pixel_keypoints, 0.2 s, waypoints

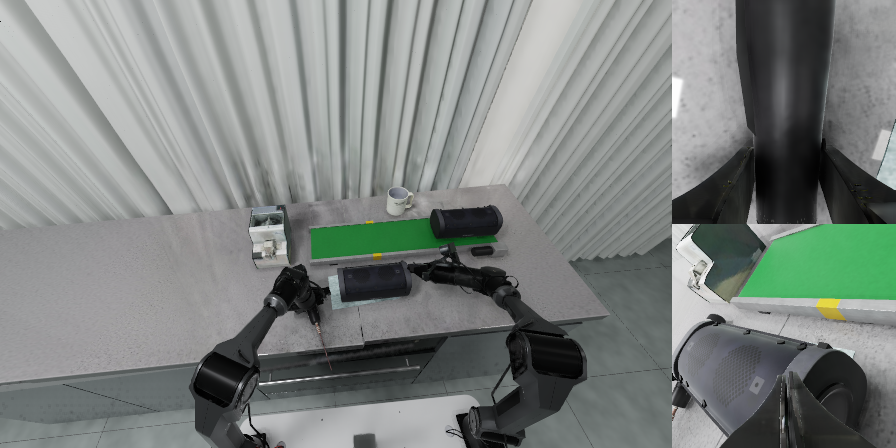R 238 137 836, -81 -6 58, 58 -1 81, 0. L -82 259 852, 11 52 85, 92 -37 10, 35. Camera 827, -3 -67 -74

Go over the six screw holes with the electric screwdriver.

R614580510572574510574573510 L463597447477608457471612463
